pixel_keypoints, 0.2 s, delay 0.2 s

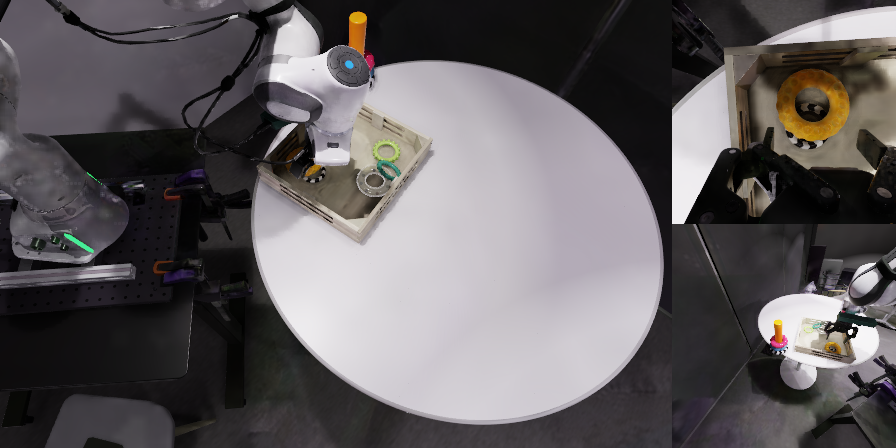R -50 -140 939, -21 27 94, 65 -68 34, 88. Camera 826, 0 -45 -89

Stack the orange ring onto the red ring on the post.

R489382528463441522496395526
